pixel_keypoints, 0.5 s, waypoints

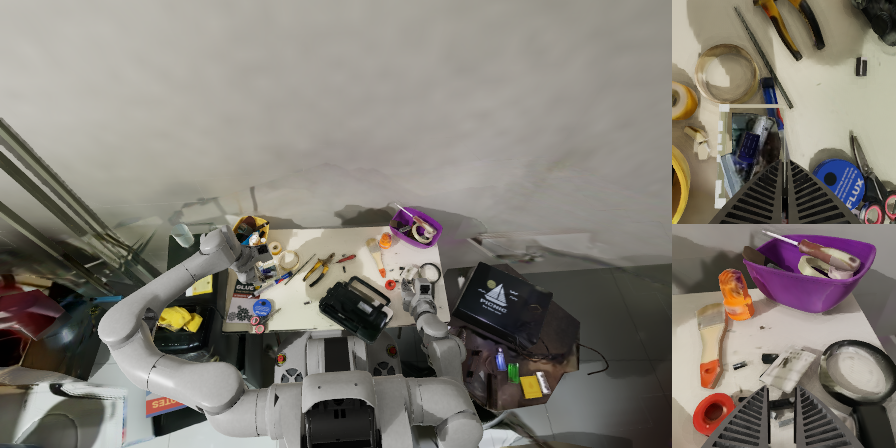R 269 214 1367, -3 -31 95, 100 2 4, 25. L -263 203 1324, 18 47 86, 35 79 -51, 2. Camera 1302, -2 -53 -85

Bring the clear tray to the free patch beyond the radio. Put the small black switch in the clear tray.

R581612490568587491578588490 L432550510444573511443569507
